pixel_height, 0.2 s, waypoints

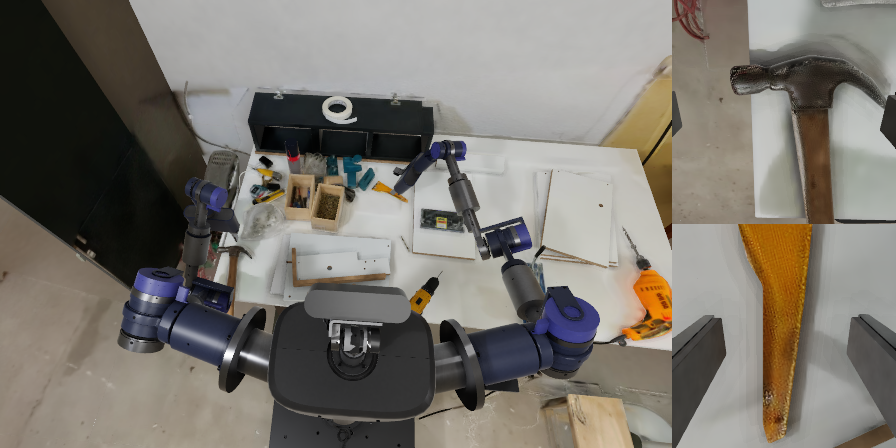R 242 1259 883, -29 94 19, 54 0 84, 53. L -404 1204 628, 0 100 1, 99 0 -11, 90. Camera 1314, 0 87 49, 100 0 0

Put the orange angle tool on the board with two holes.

R392190025500501500499 L223237110500500500500
